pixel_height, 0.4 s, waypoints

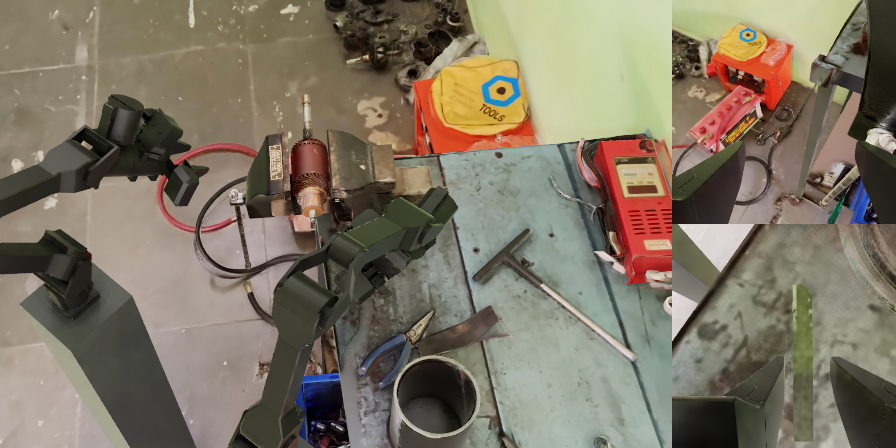R 58 1287 761, -26 92 30, 74 0 67, 23. L -258 1191 930, 66 59 47, 58 -1 -81, 58. Camera 1325, -1 83 55, 100 1 0

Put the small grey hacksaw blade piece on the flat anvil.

R372276012500500500501 L194159134500500500499
